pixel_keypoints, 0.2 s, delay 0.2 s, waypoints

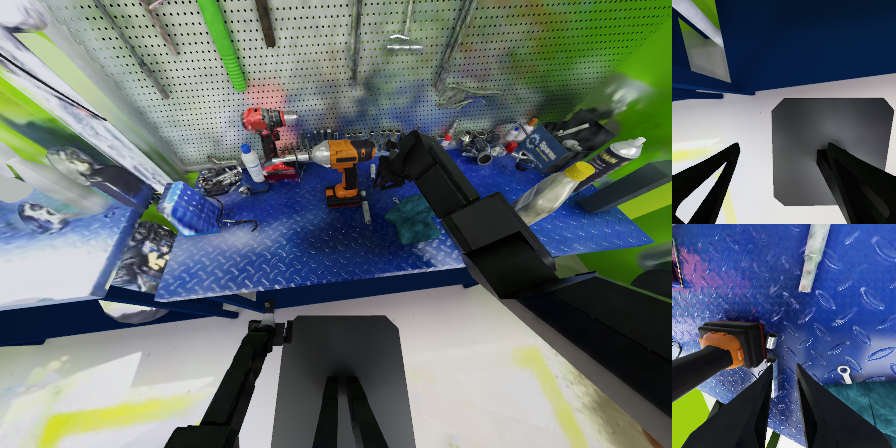R 139 -121 603, -39 42 82, 92 12 37, 26. L -217 371 685, 1 22 97, 100 0 -1, 99. Base. Camera 520, -1 -50 -86

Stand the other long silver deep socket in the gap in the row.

R566418501535458483544461482 L428670499457652500425651499 B500500500
